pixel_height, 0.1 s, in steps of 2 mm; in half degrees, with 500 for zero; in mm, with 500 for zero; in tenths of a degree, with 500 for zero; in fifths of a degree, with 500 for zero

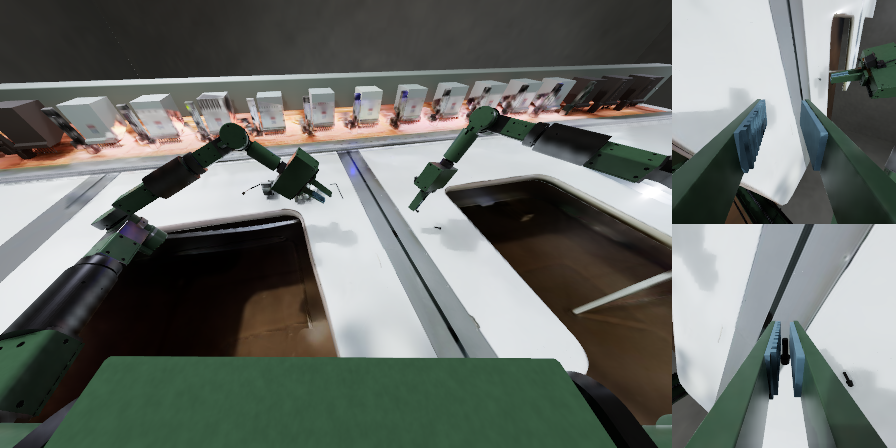R 268 417 487, -35 93 -11, 71 34 61, 8. L -36 381 494, 77 64 -1, 64 -77 -10, 31. Base. Head 0 46. Camera 1283, 0 72 69, 100 0 0

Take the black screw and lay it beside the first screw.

R424212426509475486492 L310197451503500507499 E500499
